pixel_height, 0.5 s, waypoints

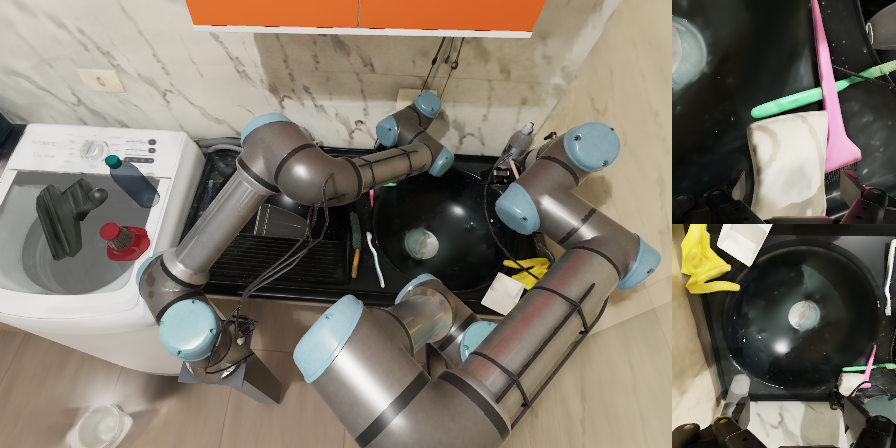R 400 690 526, 2 89 45, -100 0 6, 87. L 199 999 849, -20 97 13, -94 -23 25, 88. Camera 1039, 0 86 51, 100 -1 0

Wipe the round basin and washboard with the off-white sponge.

R505183348500500500501 L389167017497501492499
